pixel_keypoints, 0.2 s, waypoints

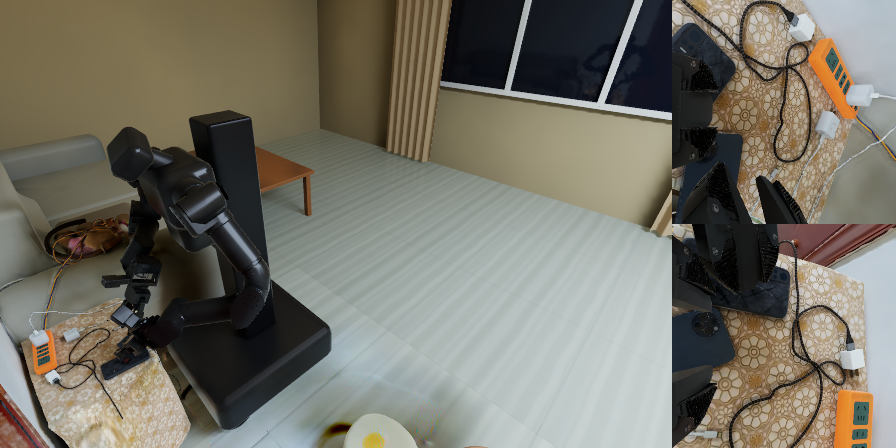R -764 384 1296, -33 95 3, -76 -28 59, 50. L -742 435 1237, -74 41 53, 25 -55 79, 0. Camera 1065, 0 -86 -52

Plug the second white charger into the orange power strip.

R300608512292661505283646510 L309665515293678508290686508
